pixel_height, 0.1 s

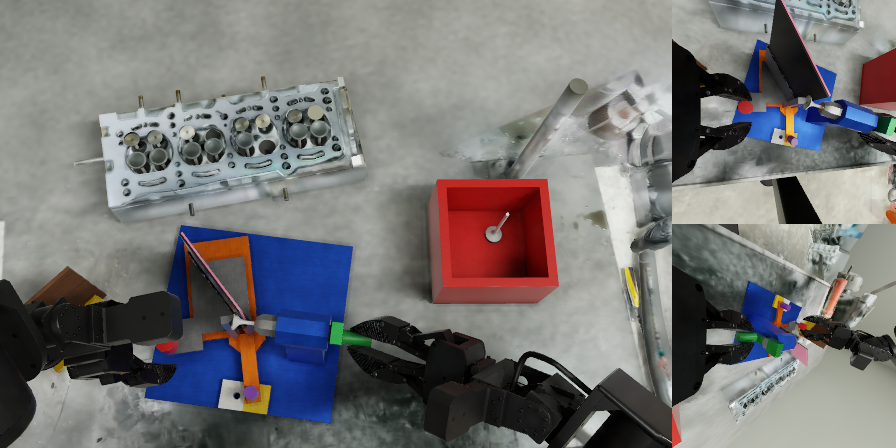R 32 896 146, -80 48 37, 12 -47 87, 19. L -226 921 137, 32 95 6, 14 2 -99, 40. Camera 993, 0 95 32, 100 0 0

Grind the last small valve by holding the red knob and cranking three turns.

R361340096500500500481 L160335072499500500498
